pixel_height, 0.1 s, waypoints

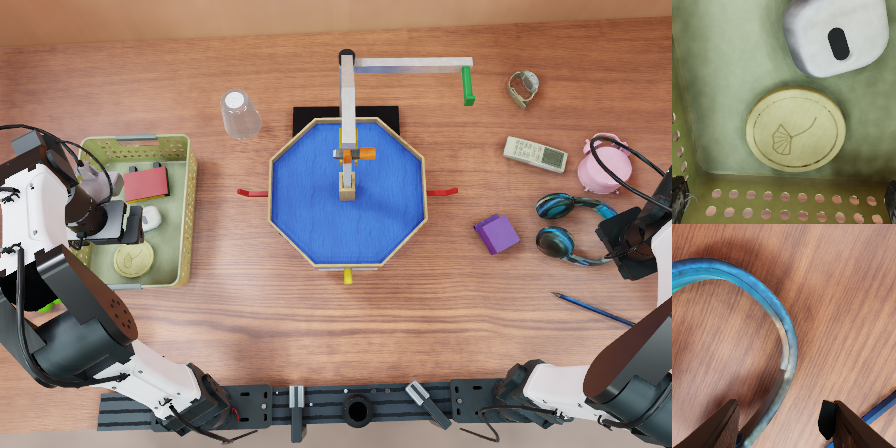R 476 807 216, 23 97 10, 37 0 -93, 44. L -402 806 243, -1 100 -6, 100 2 5, 93. Camera 895, -1 95 32, 100 1 0

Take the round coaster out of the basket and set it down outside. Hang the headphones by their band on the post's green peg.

R619252088500500500501 L121247066496500498501
